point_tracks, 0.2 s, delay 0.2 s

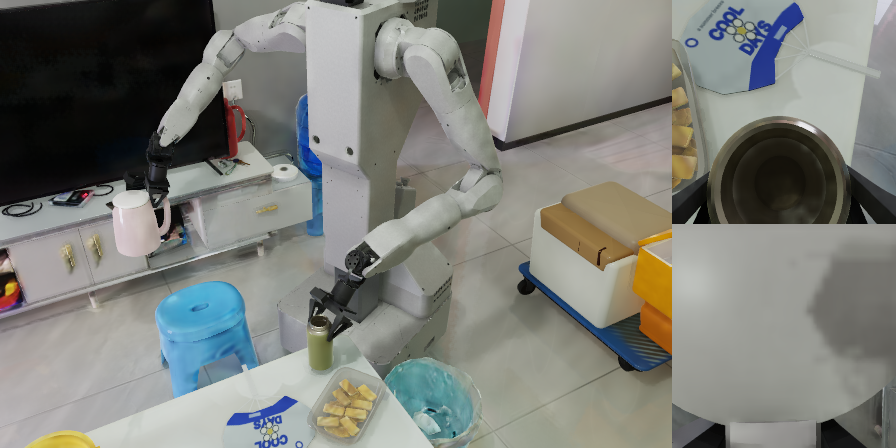R -612 -74 1989, -26 86 45, -41 -52 75, 32. L -42 286 1588, -51 86 -1, -70 -41 59, 71. Base. Camera 1270, 0 -83 -56
0: (158.5, 170.0, 1.936)
1: (155.4, 205.8, 1.970)
2: (152.6, 198.2, 2.009)
10: (343.1, 291.9, 1.589)
11: (309.1, 321.9, 1.615)
12: (332.3, 339.3, 1.561)
base: (0.000, 0.000, 0.000)

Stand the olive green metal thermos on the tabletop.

0: (158.4, 169.9, 1.936)
1: (154.5, 203.4, 1.982)
2: (153.4, 200.4, 1.997)
10: (345.4, 296.3, 1.597)
11: (309.2, 324.5, 1.628)
12: (337.4, 345.4, 1.564)
